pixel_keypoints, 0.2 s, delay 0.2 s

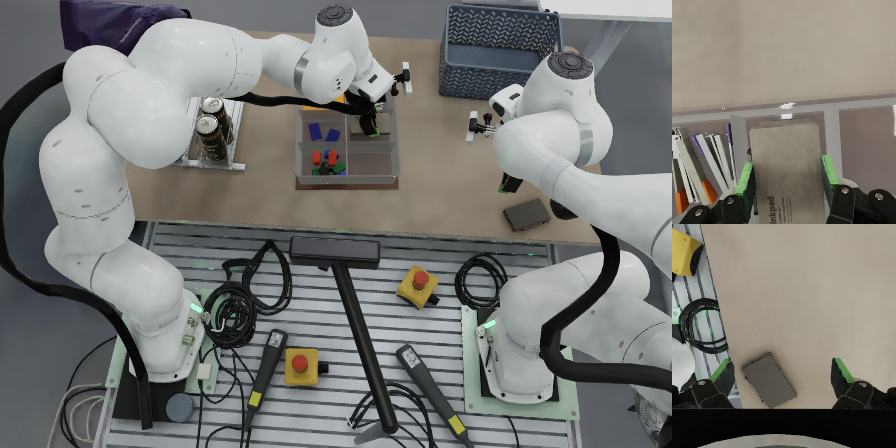R 363 -110 1096, -1 41 91, 17 -90 41, 84. L 91 -246 1232, 27 40 87, 2 91 -42, 59. Camera 1082, 1 -41 -91

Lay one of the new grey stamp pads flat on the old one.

R704367472665437476691398471 L524284468535358469533309475
